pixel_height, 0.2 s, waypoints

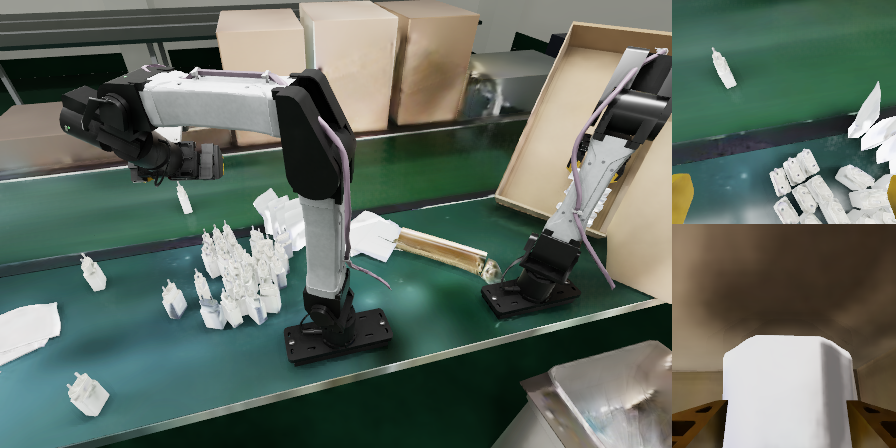R 638 475 753, 7 99 10, 80 1 -60, 54. L -284 350 575, -4 68 73, 100 -1 7, 94. Camera 613, 0 65 76, 100 0 0

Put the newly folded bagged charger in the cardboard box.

R591173142501500498459 L186169263
